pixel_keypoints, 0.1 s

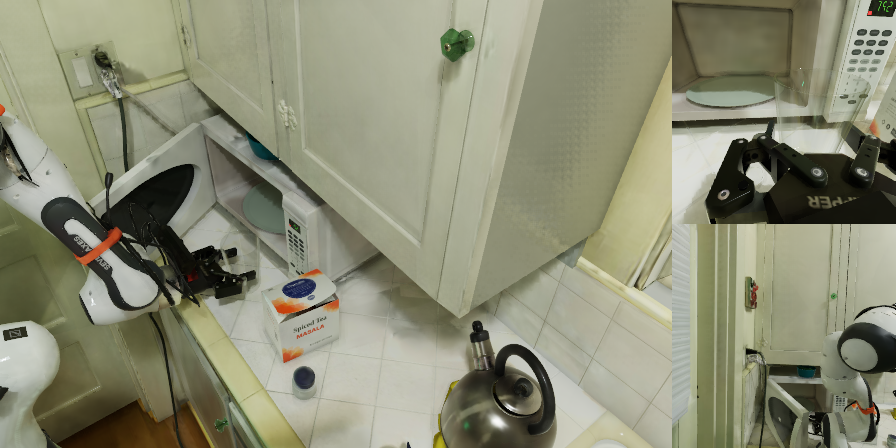R -204 87 1240, 81 -23 54, 57 52 -63, 84. Camera 944, 0 -76 -65

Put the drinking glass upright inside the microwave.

R363582502405549494419573515
